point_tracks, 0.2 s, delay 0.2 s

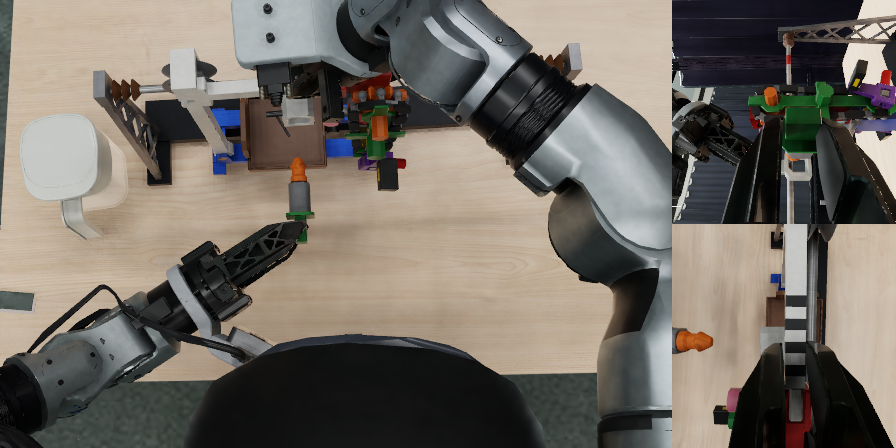R -30 -116 615, -49 18 86, -8 -98 16, 11. L -34 6 635, 83 -55 9, -2 13 99, 18. Camera 821, 0 -18 -98
0: (378.1, 21.4, 0.513)
1: (301.0, 99.4, 0.613)
2: (298.2, 63.5, 0.618)
10: (173.8, 310.6, 0.624)
11: (295.8, 233.3, 0.654)
12: (294.5, 227.9, 0.616)

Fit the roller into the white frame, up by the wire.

0: (381.2, 30.2, 0.522)
1: (306.4, 102.7, 0.623)
2: (304.8, 79.9, 0.627)
10: (180.5, 296.2, 0.629)
11: (299.2, 215.6, 0.649)
12: (298.3, 212.2, 0.629)
